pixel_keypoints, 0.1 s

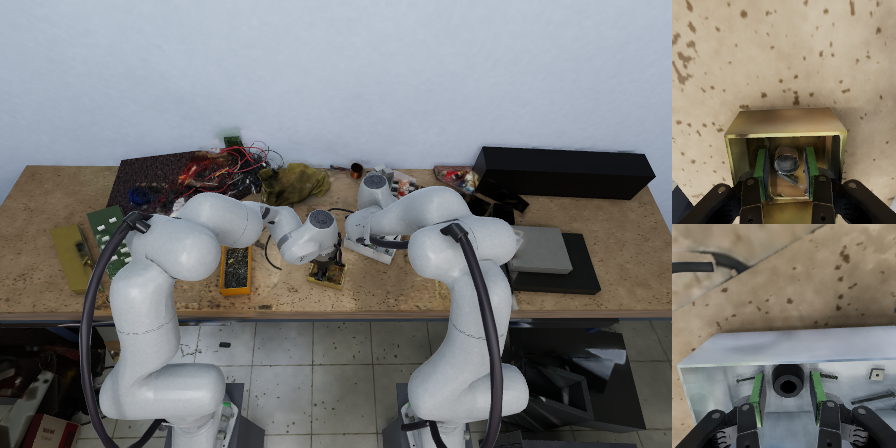R 108 58 1437, -2 54 84, 91 36 -21, 44. L -40 171 1366, -1 54 84, 26 -81 52, 36. Camera 1262, 1 -54 -84

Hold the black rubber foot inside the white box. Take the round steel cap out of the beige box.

R532497501526522498532525504 L488549500490569493487576507
